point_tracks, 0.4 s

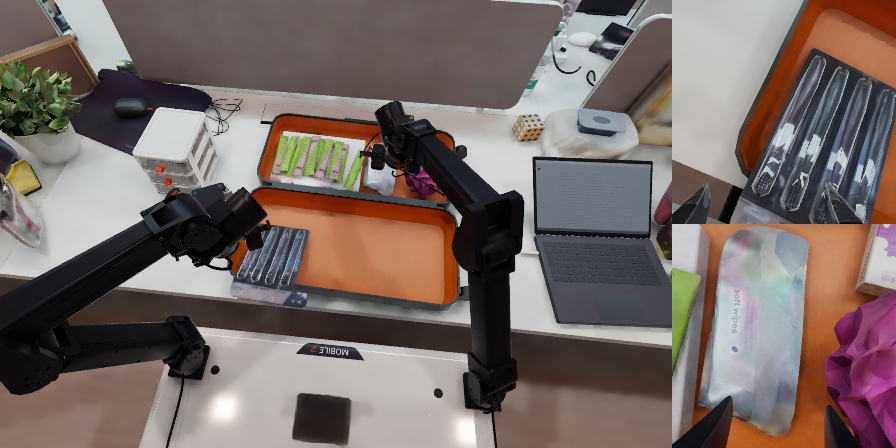R 149 -153 957, 8 2 100, 99 12 -8, 48. L -208 36 748, -10 6 99, 95 -29 12, 53. Camera 842, 2 -52 -85
0: (398.5, 154.3, 0.837)
1: (380.9, 162.3, 0.959)
2: (407.8, 165.3, 0.954)
10: (219.2, 241.0, 0.629)
11: (249.6, 236.5, 0.752)
12: (213.5, 247.5, 0.744)

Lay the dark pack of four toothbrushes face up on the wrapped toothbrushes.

0: (443.5, 177.5, 0.763)
1: (415.5, 181.4, 0.884)
2: (444.8, 183.3, 0.882)
10: (256.0, 240.8, 0.629)
11: (269.3, 242.5, 0.755)
12: (241.4, 268.6, 0.729)
